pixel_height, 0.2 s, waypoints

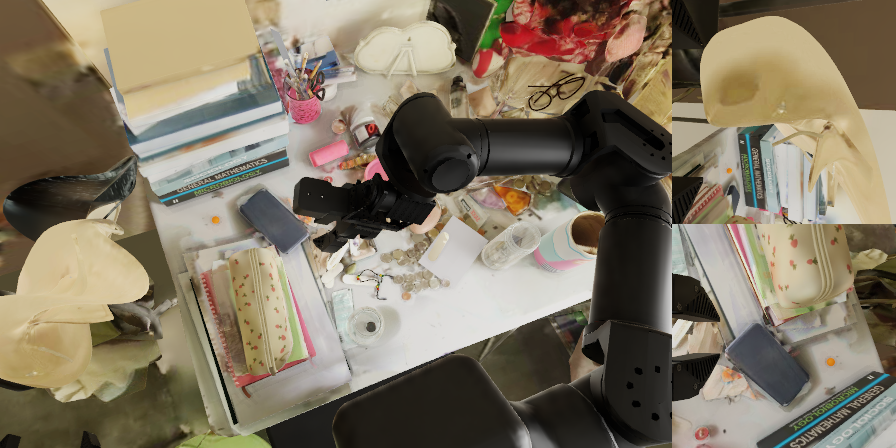R -25 855 232, -42 91 3, 5 0 100, 31. L -416 774 -83, -3 28 96, 100 -4 5, 108. Camera 991, 0 96 28, 100 0 0

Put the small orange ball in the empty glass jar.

R304209132500508505501
